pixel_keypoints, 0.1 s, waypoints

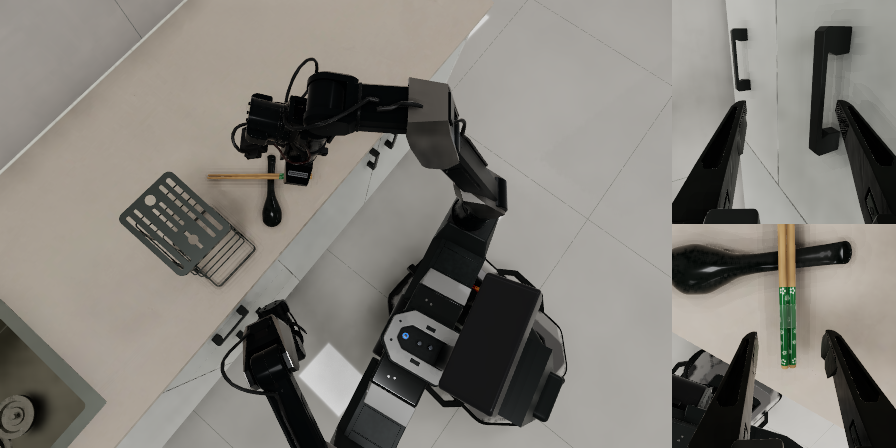R -91 -112 767, -32 20 92, 4 -97 23, 39. L -208 310 1089, -53 16 83, -69 -65 -32, 59. Camera 802, 0 -23 -97

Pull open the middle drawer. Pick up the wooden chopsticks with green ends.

R468392545452447538454403539 L440670522412652520435677521
